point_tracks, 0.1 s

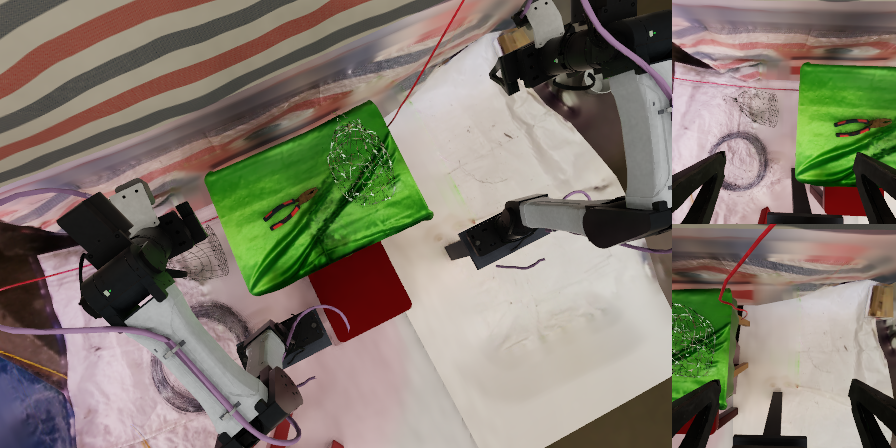R 338 -299 705, -22 -26 94, 89 -45 8, 90. L -300 9 660, -22 -25 94, 89 -45 9, 90. Camera 1387, 0 -17 -99
0: (567.6, 54.0, 0.592)
1: (491.5, 76.5, 0.700)
2: (541.2, 52.0, 0.709)
10: (147.7, 250.9, 0.547)
11: (193.8, 215.2, 0.665)
12: (135.7, 243.1, 0.655)

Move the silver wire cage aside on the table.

0: (555.5, 52.6, 0.599)
1: (480.1, 80.5, 0.704)
2: (524.5, 51.7, 0.718)
